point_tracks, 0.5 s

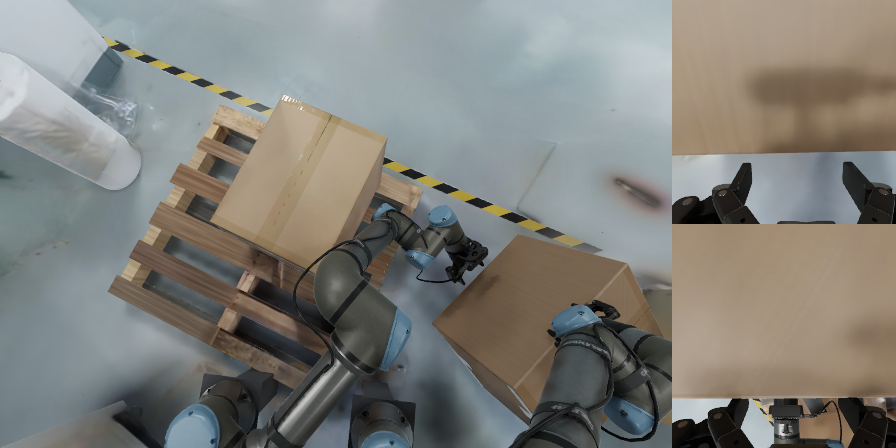R 570 241 918, -18 -3 98, -72 68 -11, 88. L 465 172 1242, 51 65 57, -73 68 -11, 88. Camera 1326, -6 -22 -97
0: (604.8, 335.3, 0.800)
1: (575.4, 304.5, 0.924)
2: (547.7, 334.8, 0.912)
10: (461.0, 253.2, 1.175)
11: (461.3, 285.2, 1.236)
12: (482.9, 263.4, 1.248)

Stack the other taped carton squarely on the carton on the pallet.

0: (605.2, 336.1, 0.801)
1: (575.8, 305.3, 0.925)
2: (548.0, 335.6, 0.912)
10: (459.1, 255.6, 1.203)
11: (462.8, 289.0, 1.250)
12: (484.2, 267.5, 1.263)
